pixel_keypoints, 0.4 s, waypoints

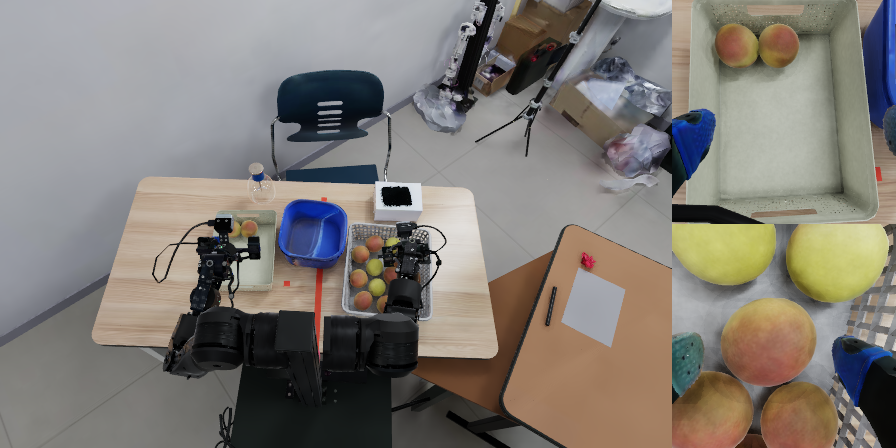R 212 106 1303, 5 18 98, 100 -8 -3, 69. L -279 44 1160, 3 -28 96, 100 -1 -3, 94. Camera 1231, 2 -49 -87

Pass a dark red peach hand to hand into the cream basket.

R570548516555557514578554514
